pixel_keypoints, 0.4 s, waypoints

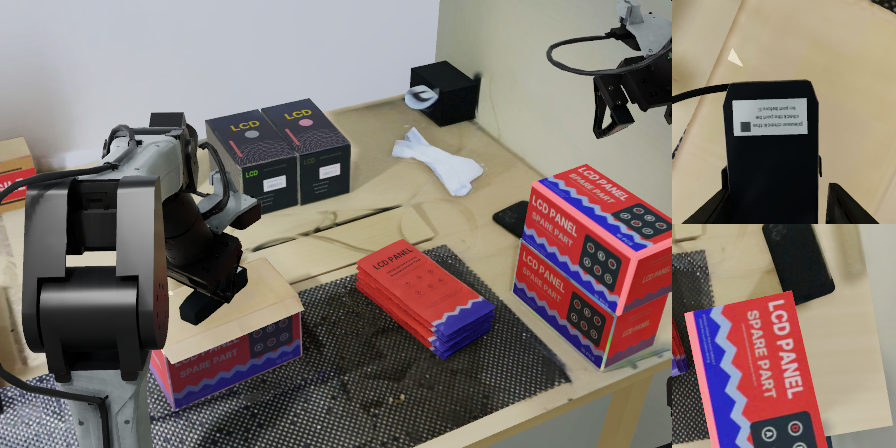R 361 -124 967, -14 45 88, 95 -19 25, 98. L -151 77 993, 19 59 78, 84 31 -44, 39. Camera 779, 0 -81 -59

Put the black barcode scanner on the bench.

R849251500 L346520508391618508362599501
